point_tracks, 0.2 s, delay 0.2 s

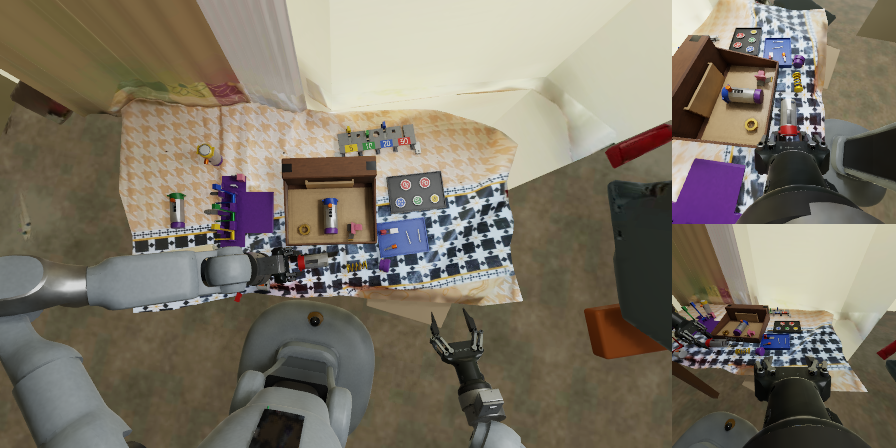R 271 215 905, -11 -74 67, 99 -13 2, 75. L -97 109 1050, 45 4 89, 13 99 -11, 46. Camera 1082, 0 -11 -99
0: (464.7, 361.4, 0.825)
1: (428.7, 315.3, 0.905)
2: (467.4, 310.1, 0.906)
10: (276.0, 265.7, 0.943)
11: (302.8, 274.7, 1.046)
12: (300.1, 251.3, 1.053)

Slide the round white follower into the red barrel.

0: (426.7, 348.2, 0.859)
1: (390.4, 311.7, 0.936)
2: (414.0, 300.2, 0.940)
10: (263.9, 258.3, 0.866)
11: (293.9, 253.7, 0.971)
12: (294.0, 246.1, 0.969)
